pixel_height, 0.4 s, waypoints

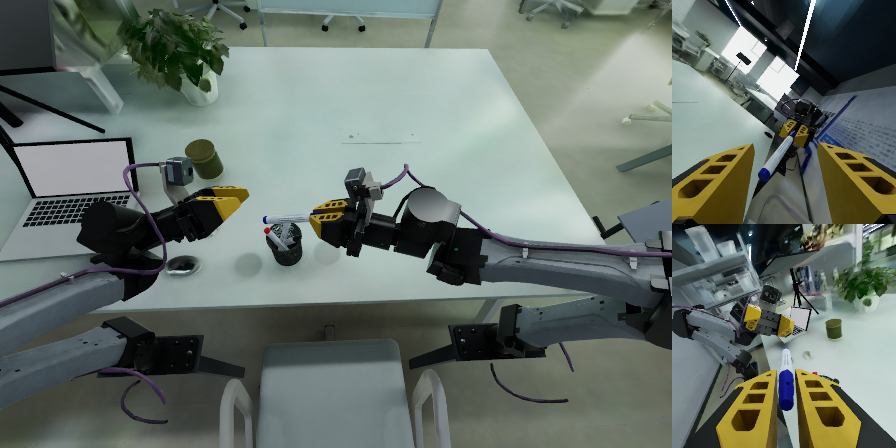R -21 421 261, -96 5 28, 28 31 91, 13. L -159 405 286, 93 -25 27, 5 -65 -76, 59. Camera 728, 2 86 50, 100 -3 0

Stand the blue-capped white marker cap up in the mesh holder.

R311235287502532450487 L219199326502501498501
